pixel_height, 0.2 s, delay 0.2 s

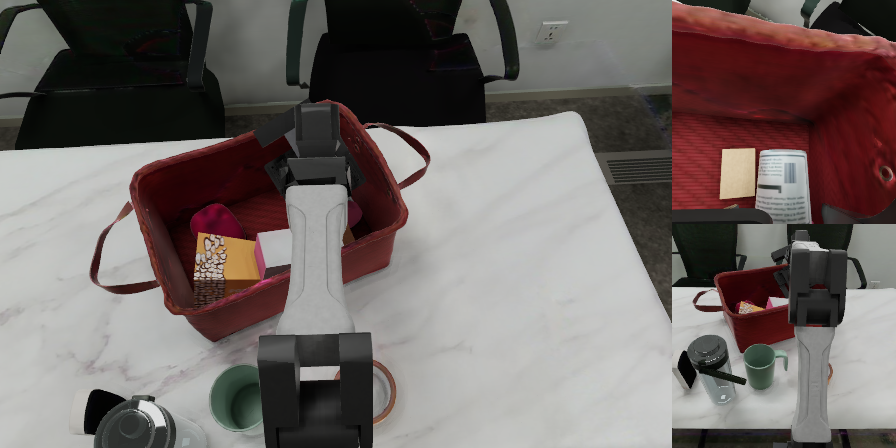R -19 675 421, -9 79 61, 86 -25 45, 72. Camera 765, -1 88 47, 100 1 0

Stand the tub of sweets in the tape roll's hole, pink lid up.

R334201059501500498499
